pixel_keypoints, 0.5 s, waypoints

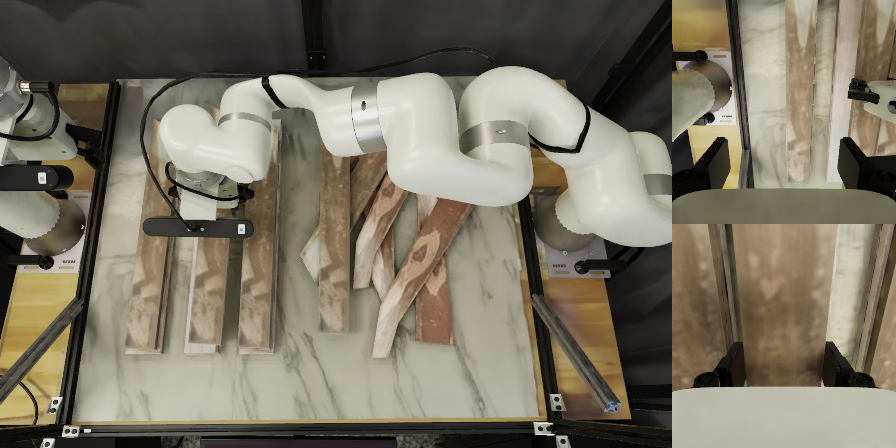R -235 -34 946, -9 34 94, -100 -2 -9, 61. L -407 -93 734, 1 34 94, 100 -1 0, 88. Camera 954, -1 -34 -94

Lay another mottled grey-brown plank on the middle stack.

R362444515390482513354480512 L188346500272409500200410500
